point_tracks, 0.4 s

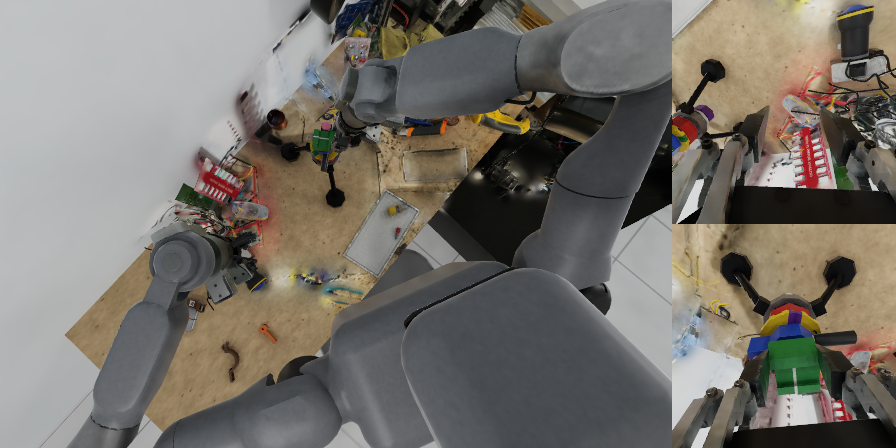R -7 -218 904, -26 5 96, -14 99 -9, 46. L -212 44 847, 11 -5 99, -88 46 12, 50. Camera 1094, 0 -12 -99
0: (346.7, 124.8, 0.788)
1: (334.9, 127.7, 0.907)
2: (331.4, 152.1, 0.901)
10: (227.9, 247.8, 0.728)
11: (236.6, 248.5, 0.851)
12: (261.0, 235.5, 0.842)

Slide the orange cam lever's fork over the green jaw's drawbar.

0: (346.6, 124.6, 0.788)
1: (333.7, 136.1, 0.905)
2: (332.7, 143.5, 0.903)
10: (225.4, 267.8, 0.764)
11: (233.1, 268.9, 0.886)
12: (256.1, 254.7, 0.881)
